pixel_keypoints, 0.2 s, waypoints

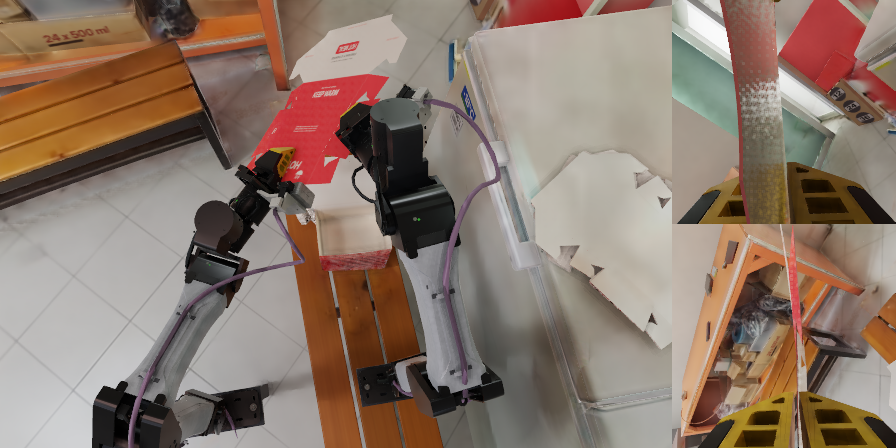R 31 -169 678, -29 -65 70, 56 48 68, 2. L -78 -119 735, 57 -81 16, 54 51 67, 3. Camera 1222, 0 -29 -96

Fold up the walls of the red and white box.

R547402500517335502522347498 L412480492455397489449388493
